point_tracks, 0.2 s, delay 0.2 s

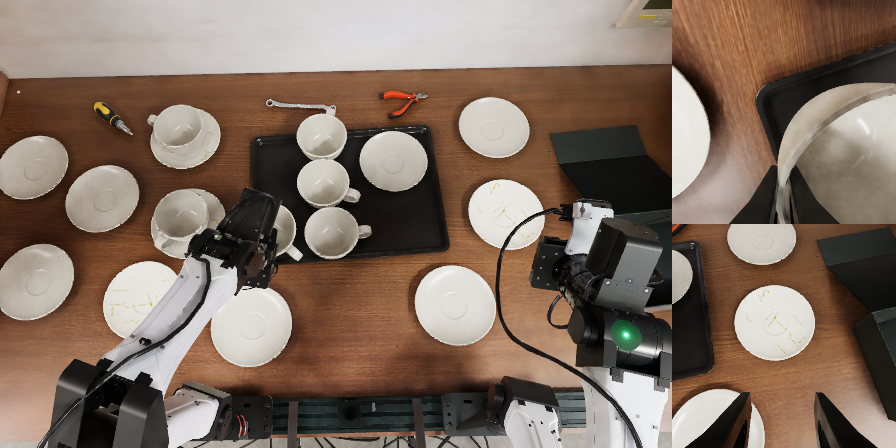R 335 33 707, 15 -35 92, 99 13 -11, 35. L -135 57 859, 1 5 100, 16 -99 5, 7. Camera 920, -1 -35 -94
0: (582.4, 282.4, 0.596)
1: (536.8, 243.2, 0.710)
2: (574.3, 248.2, 0.704)
10: (250.0, 255.8, 0.739)
11: (264.1, 247.6, 0.860)
12: (261.6, 262.1, 0.858)

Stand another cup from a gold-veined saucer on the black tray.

0: (582.4, 282.5, 0.596)
1: (536.5, 243.2, 0.710)
2: (574.4, 248.3, 0.704)
10: (258.3, 254.2, 0.777)
11: (271.7, 255.3, 0.897)
12: (269.7, 265.5, 0.894)
